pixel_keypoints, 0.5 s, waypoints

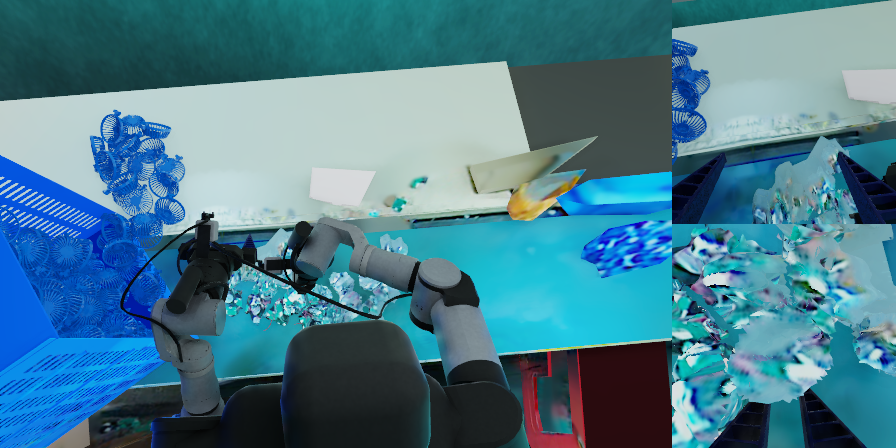R -105 145 1216, -33 36 87, -5 -93 36, 26. L -257 26 1053, 5 -55 83, 100 7 -2, 103. Camera 1220, -1 -35 -94

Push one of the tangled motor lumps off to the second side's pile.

R475558500465596498466562506
